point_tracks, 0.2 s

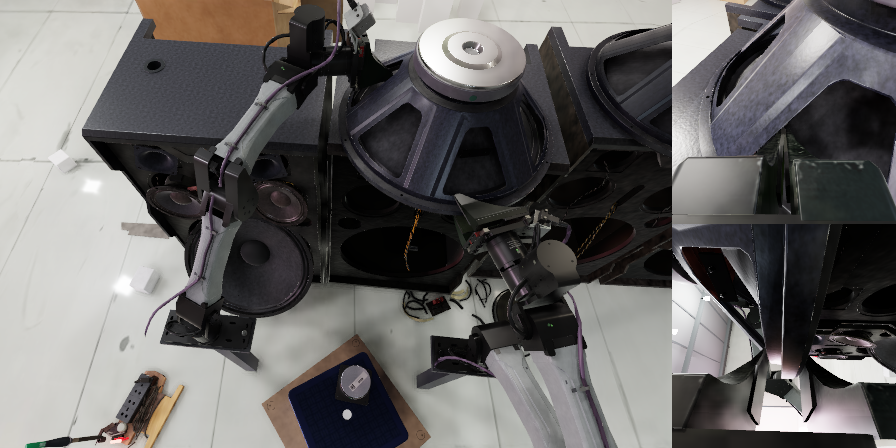R 235 -37 689, -29 -84 47, -3 49 87, 31. L 112 -328 796, 99 -10 14, 16 82 -55, 0. Camera 1451, 2 -48 -88
0: (491.8, 260.4, 0.633)
1: (465.1, 196.7, 0.667)
2: (456.3, 211.5, 0.711)
10: (333.3, 76.5, 0.779)
11: (388.7, 76.5, 0.790)
12: (386.5, 71.1, 0.801)

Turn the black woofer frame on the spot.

0: (489.0, 268.3, 0.626)
1: (452.1, 210.6, 0.670)
2: (448.9, 216.2, 0.688)
10: (338.4, 75.7, 0.782)
11: (393.4, 72.7, 0.792)
12: (390.9, 66.8, 0.802)
